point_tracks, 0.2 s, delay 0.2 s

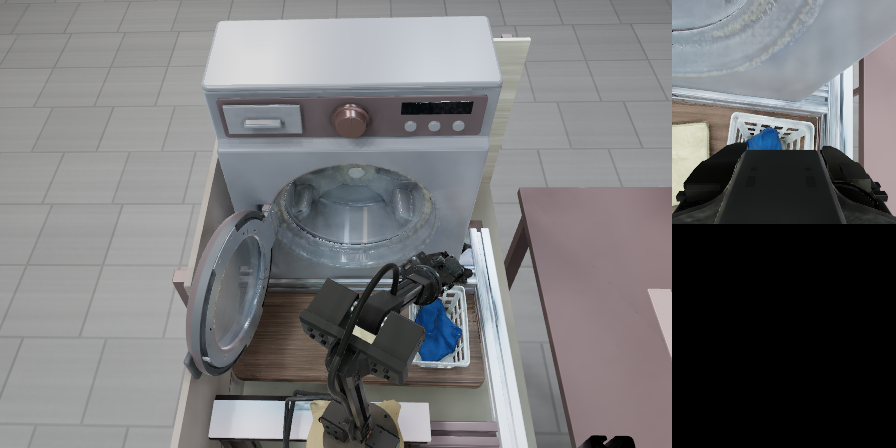R 167 90 885, 20 13 97, 97 -19 -18, 48. Camera 927, -4 -59 -80
0: (438.9, 277.6, 0.769)
1: (419.5, 283.6, 0.891)
2: (461.5, 276.3, 0.880)

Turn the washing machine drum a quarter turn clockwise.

0: (395.7, 275.5, 0.773)
1: (389.7, 269.0, 0.897)
2: (428.3, 252.9, 0.877)
